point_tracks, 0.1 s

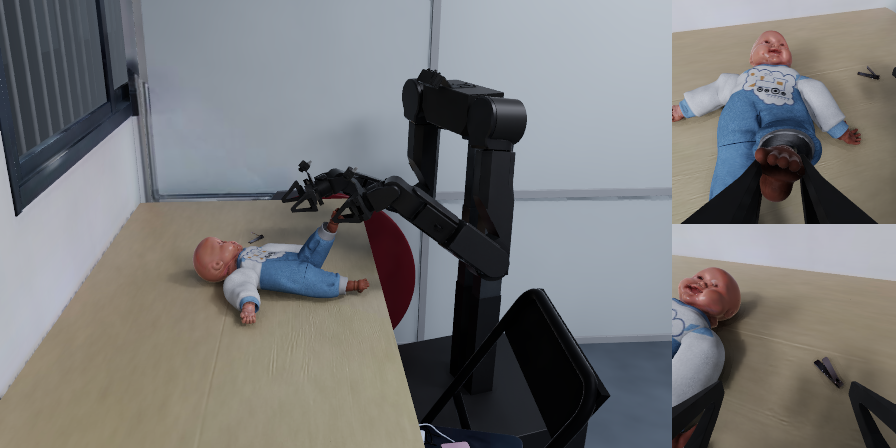R -143 -62 2085, -87 46 -18, -35 -31 88, 99. L 5 -18 1798, -85 42 33, 20 -33 92, 27. Camera 794, 0 -94 -34
0: (323.8, 186.5, 2.106)
1: (295.6, 209.7, 2.032)
2: (284.5, 198.6, 2.137)
10: (376.9, 197.6, 1.758)
11: (339.7, 214.3, 1.820)
12: (336.3, 219.9, 1.776)

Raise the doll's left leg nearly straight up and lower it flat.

10: (391.5, 209.0, 1.760)
11: (353.1, 224.7, 1.818)
12: (350.3, 230.1, 1.778)
